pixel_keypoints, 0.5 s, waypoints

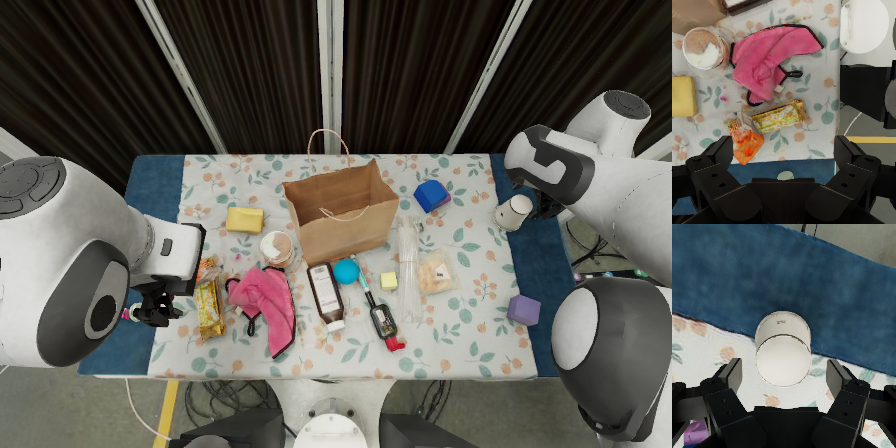R 451 -57 854, 1 39 92, 29 88 -38, 70. L -254 100 594, 1 40 91, -5 91 -40, 85. Camera 880, -1 -39 -92

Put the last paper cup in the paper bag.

R711433528676446525695496523
